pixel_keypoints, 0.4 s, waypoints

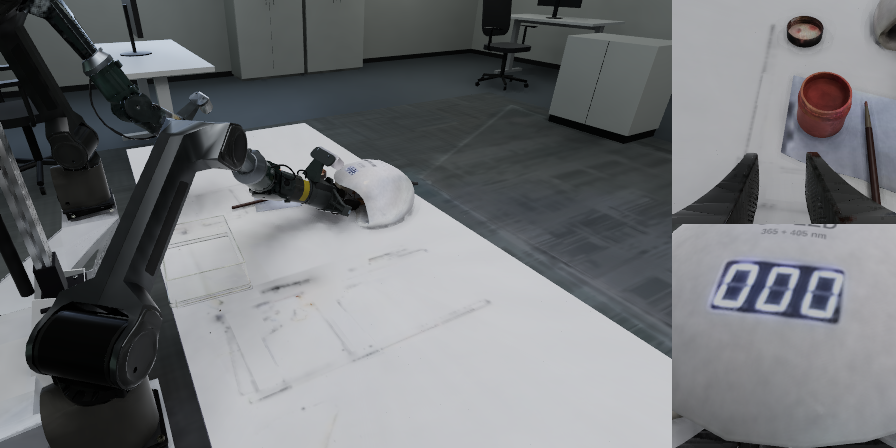R 29 -50 968, 74 15 65, 55 42 -72, 21. L -253 -161 989, 65 30 70, 58 41 -71, 25. Camera 458, 0 -87 -50

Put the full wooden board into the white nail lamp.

R471452501506461506520475495 L344361500396401498386392502
